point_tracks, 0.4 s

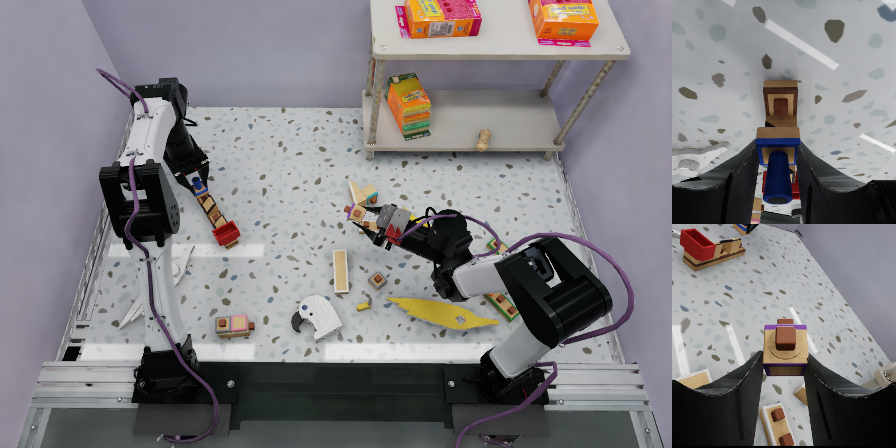R 52 -18 947, -89 -40 22, 41 -91 0, 31. L -321 -89 1070, -1 50 86, 84 -46 28, 31. Camera 961, 1 -49 -87
0: (415.2, 239.0, 0.921)
1: (356.1, 226.7, 0.947)
2: (366.3, 204.0, 0.947)
10: (184.0, 153.3, 0.967)
11: (208.1, 181.3, 1.077)
12: (188.0, 190.8, 1.063)

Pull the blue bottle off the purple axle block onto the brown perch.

0: (415.2, 239.0, 0.921)
1: (359.2, 219.8, 0.947)
2: (363.2, 210.9, 0.947)
10: (185.6, 156.8, 0.977)
11: (203.1, 186.6, 1.084)
12: (195.2, 190.4, 1.079)
